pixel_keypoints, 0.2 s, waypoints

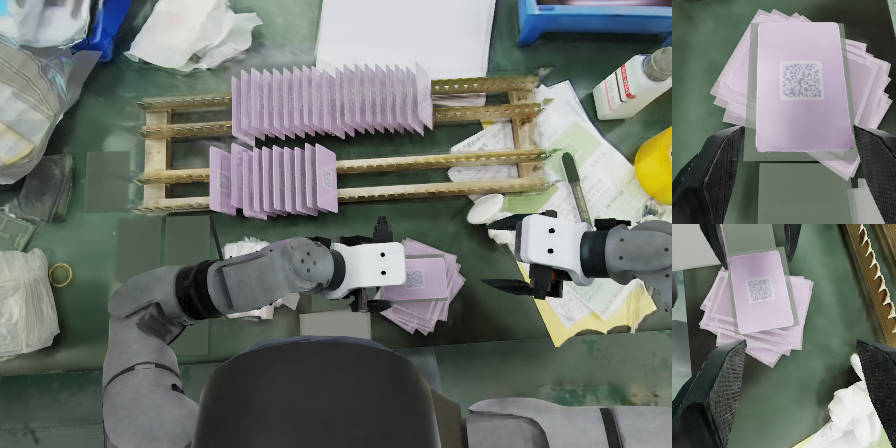R 187 38 591, -71 3 70, 14 -97 19, 60. L 71 72 654, 69 15 71, 3 97 -23, 62. Camera 696, 0 -19 -98

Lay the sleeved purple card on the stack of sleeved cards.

R765548499653599499660495501 L494568509559619509557539504
